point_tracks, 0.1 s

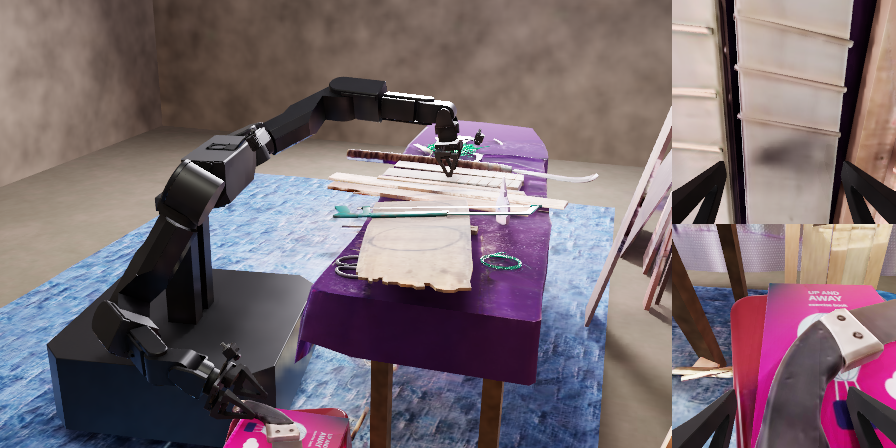R -167 375 1568, 90 43 -9, -24 31 -92, 74. L 342 -161 2237, 14 94 30, -28 33 -90, 79. Base. Camera 661, 0 -94 -34
0: (204.8, 378.3, 1.579)
1: (263.1, 392.7, 1.611)
2: (247.7, 416.5, 1.525)
10: (447.2, 130.1, 2.201)
11: (448.6, 174.2, 2.192)
12: (453.4, 165.4, 2.282)
base: (0.000, 0.000, 0.000)

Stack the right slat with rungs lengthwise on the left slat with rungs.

0: (205.1, 376.5, 1.577)
1: (264.0, 390.2, 1.607)
2: (247.8, 414.5, 1.520)
10: (446.9, 132.4, 2.203)
11: (448.3, 176.5, 2.194)
12: (453.2, 167.6, 2.283)
